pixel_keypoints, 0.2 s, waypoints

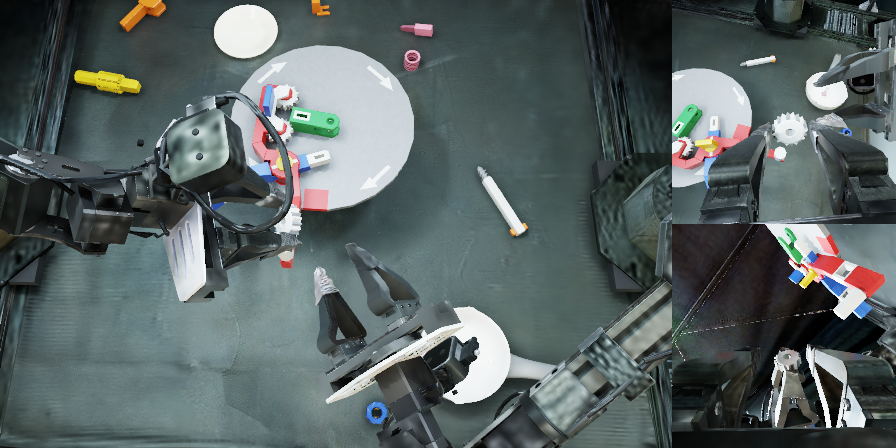R 2 40 556, -40 -83 39, -65 56 51, 41. L -49 -2 546, 78 7 62, 23 89 -40, 34. Camera 776, 0 -33 -95

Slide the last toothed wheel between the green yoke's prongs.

R534693425512504493468547461 L230481424374539440375507416
